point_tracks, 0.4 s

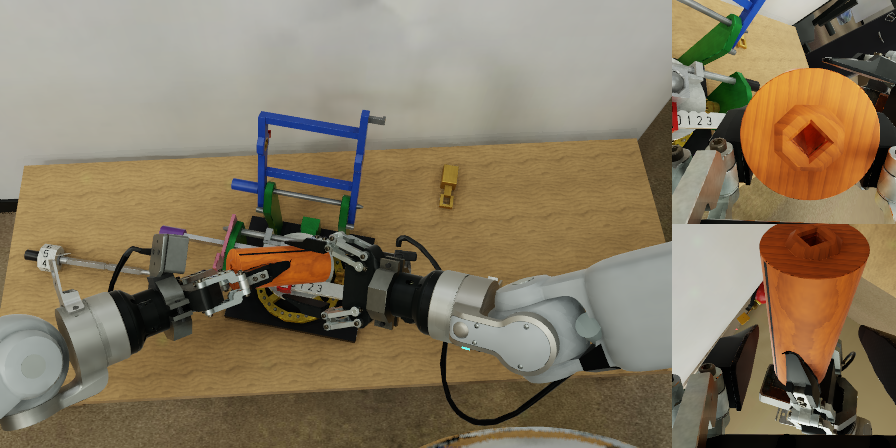R -54 56 779, -87 -17 46, -8 97 21, 68. L -76 51 782, 81 -29 50, 52 -4 -86, 48. Camera 1214, 0 -41 -91
0: (381.7, 292.6, 0.723)
1: (293.5, 235.0, 0.769)
2: (288.8, 305.2, 0.788)
10: (179.4, 301.4, 0.721)
11: (285.6, 266.9, 0.753)
12: (261.1, 265.9, 0.811)

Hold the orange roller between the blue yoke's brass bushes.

0: (373.7, 290.0, 0.729)
1: (285.7, 248.0, 0.779)
2: (282.9, 285.7, 0.789)
10: (179.4, 301.3, 0.721)
11: (277.1, 266.6, 0.772)
12: (268.8, 266.3, 0.792)
